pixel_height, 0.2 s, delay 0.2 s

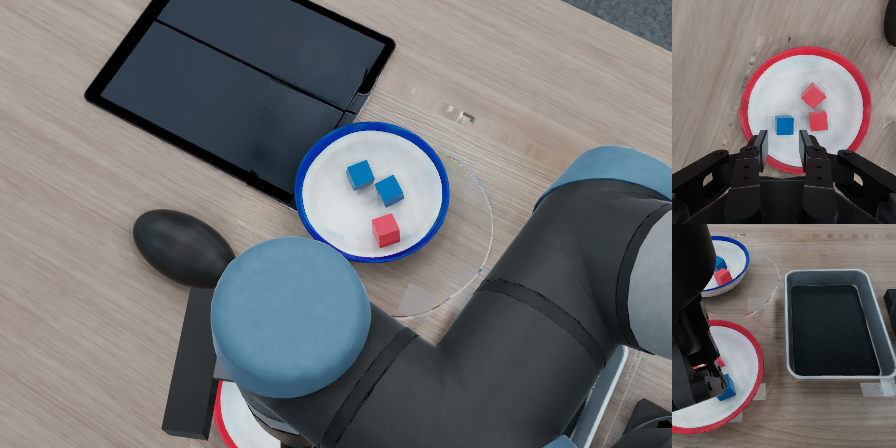R -21 686 117, 1 100 0, 13 0 99, 29. Camera 765, 0 93 38, 100 0 0

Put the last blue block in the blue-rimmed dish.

R307419059500497500500
